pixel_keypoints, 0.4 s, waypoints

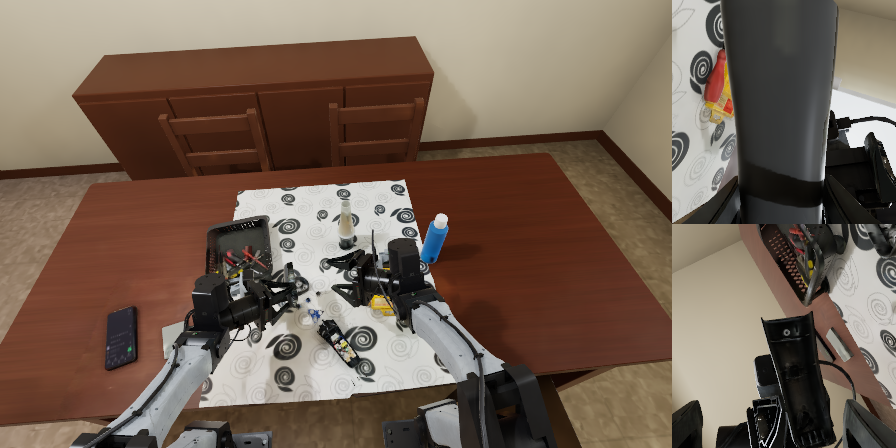R -2 118 768, -87 -7 49, 14 92 37, 68. L -109 162 767, 80 -23 55, 9 -87 -49, 39. Camera 876, -3 -62 -78

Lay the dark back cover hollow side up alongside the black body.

R536590526486554520490609506 L416613518466577500469607478
